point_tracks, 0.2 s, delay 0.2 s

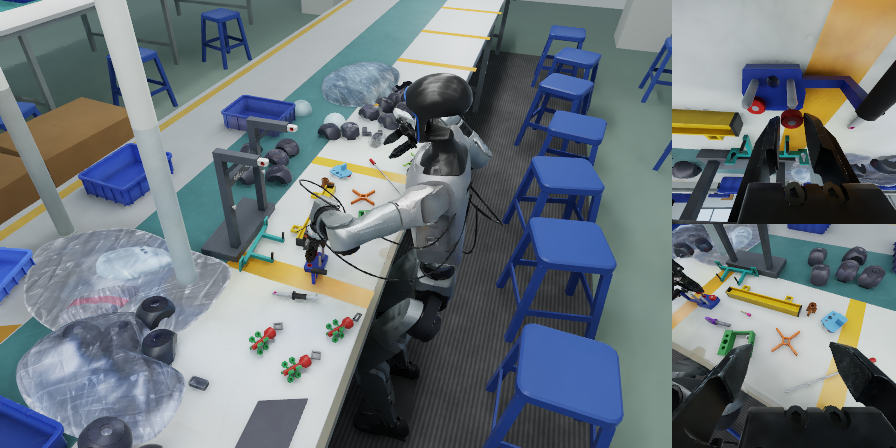R 163 -230 1426, -80 53 30, -8 -58 81, 82. L -71 86 1242, -26 72 65, -21 61 -76, 22. Camera 893, 0 -78 -63
0: (422.2, 126.1, 1.390)
1: (391.9, 156.8, 1.384)
2: (386.2, 141.8, 1.467)
10: (320.3, 224.0, 1.164)
11: (307.6, 261.5, 1.225)
12: (311.6, 251.0, 1.258)

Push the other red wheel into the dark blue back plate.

10: (321.4, 224.2, 1.165)
11: (310.0, 259.2, 1.233)
12: (311.9, 254.3, 1.249)
